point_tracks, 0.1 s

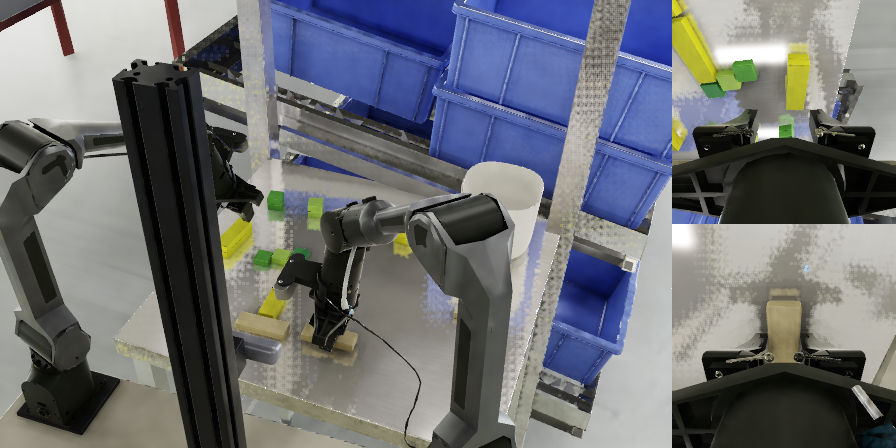R -7 169 1175, -12 75 65, -31 60 -74, 28. L -182 -27 1302, 19 50 84, -90 -26 36, 54. Camera 887, -1 -78 -62
0: (340.4, 278.6, 1.096)
1: (336.1, 322.0, 1.193)
2: (326.2, 343.7, 1.157)
10: (207.0, 169.5, 1.201)
11: (212.4, 203.2, 1.315)
12: (248.7, 214.1, 1.289)

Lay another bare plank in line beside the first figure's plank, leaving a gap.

0: (339.2, 282.3, 1.100)
1: (333.5, 328.9, 1.190)
2: (326.2, 344.7, 1.164)
10: (207.8, 167.9, 1.201)
11: (213.8, 200.3, 1.316)
12: (249.7, 211.4, 1.290)
